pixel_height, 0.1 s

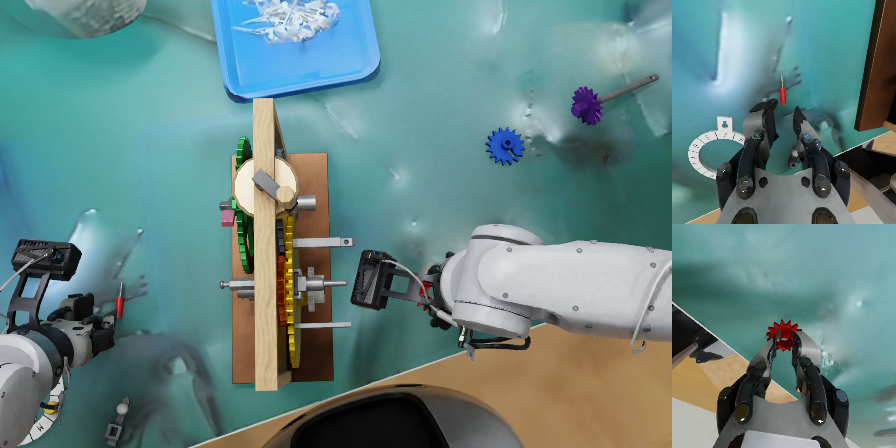R 132 925 75, -13 99 3, 23 0 97, 21. L -299 887 40, 16 92 36, 99 -14 -9, 19. Camera 946, 0 98 18, 100 0 0

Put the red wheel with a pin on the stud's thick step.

R438291046500500500479 L102317059500500500501
